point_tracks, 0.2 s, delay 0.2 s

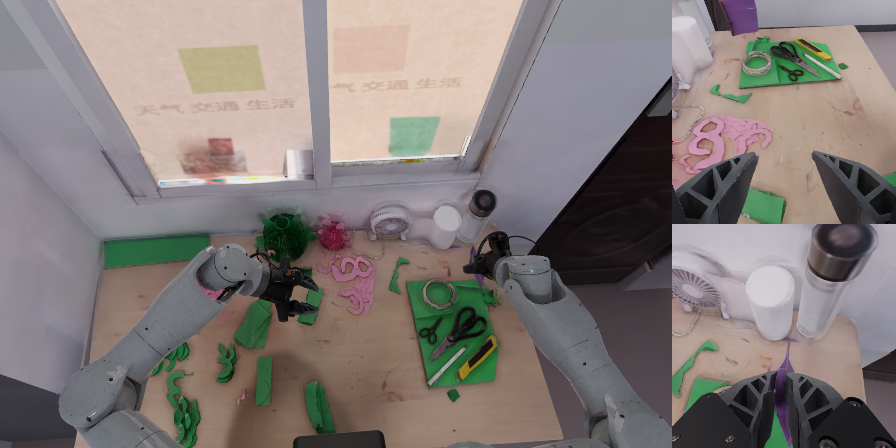R 364 88 1185, -11 -15 98, 98 -15 9, 9. L -52 177 1107, 71 34 62, 1 87 -50, 44. Camera 1246, 0 -50 -87
0: (501.0, 269.9, 1.067)
1: (474.0, 259.4, 1.184)
2: (484.8, 257.6, 1.187)
10: (274.1, 285.3, 1.033)
11: (313.9, 311.5, 1.091)
12: (314.2, 286.1, 1.123)

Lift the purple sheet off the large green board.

0: (484.5, 275.8, 1.058)
1: (457.3, 266.0, 1.174)
2: (464.6, 263.8, 1.177)
10: (274.0, 285.3, 1.033)
11: (313.8, 311.6, 1.091)
12: (314.1, 286.0, 1.123)
